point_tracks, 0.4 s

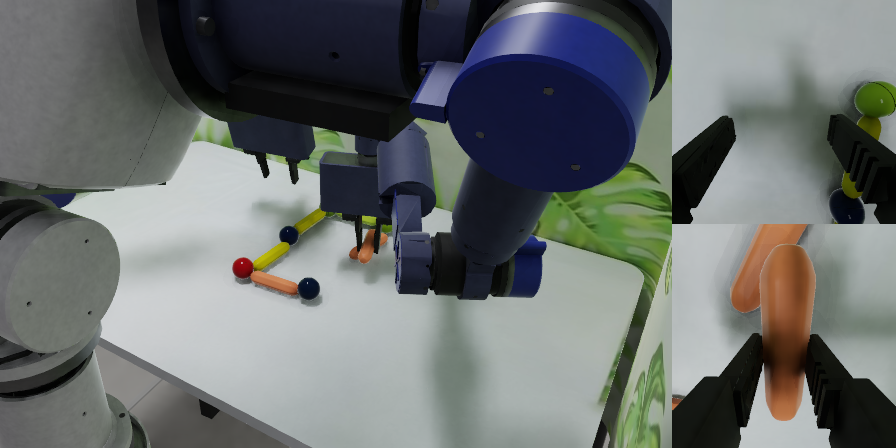R 53 32 1058, 1 86 51, 97 11 -20, 21. L -104 -93 1210, 11 71 70, 91 21 -35, 53. Camera 622, 0 -86 -52
0: (369.8, 177.4, 0.997)
1: (356.1, 242.2, 1.062)
2: (381.0, 245.0, 1.054)
10: (268.5, 120.5, 1.126)
11: (297.8, 177.2, 1.197)
12: (262.9, 170.2, 1.223)

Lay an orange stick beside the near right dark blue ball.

0: (344.3, 180.9, 0.980)
1: (335.6, 245.6, 1.047)
2: (352.4, 250.3, 1.035)
10: (269.1, 119.2, 1.128)
11: (298.6, 175.9, 1.198)
12: (263.6, 168.8, 1.224)
